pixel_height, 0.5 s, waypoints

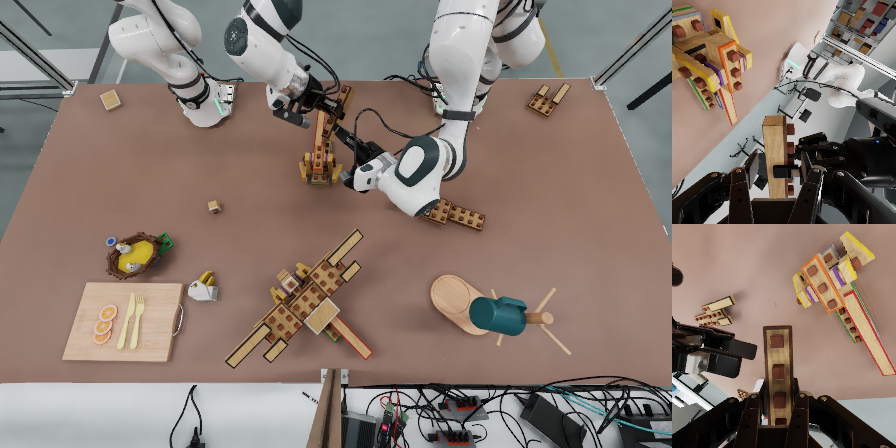R -8 658 590, 56 81 18, -71 35 61, 32. L 5 662 531, -56 21 80, -55 -82 -18, 56. Camera 939, -2 94 34, 100 2 0

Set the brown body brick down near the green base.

R337114281500500500468 L343134277500500499499
